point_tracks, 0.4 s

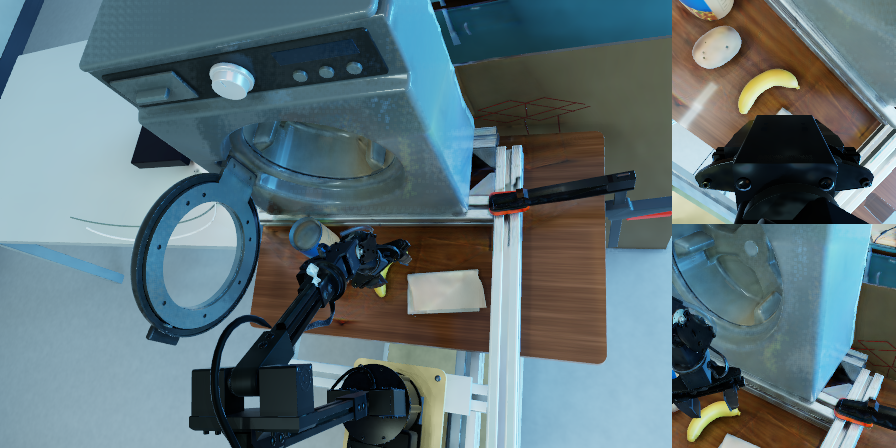R 82 67 779, 43 17 89, 71 -67 -21, 40. Camera 811, -41 -35 -84
0: (359.6, 259.4, 0.672)
1: (375.7, 280.6, 0.785)
2: (404.4, 254.9, 0.772)

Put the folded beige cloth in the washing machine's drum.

0: (367.3, 271.5, 0.696)
1: (379.0, 289.7, 0.810)
2: (413.1, 273.9, 0.792)
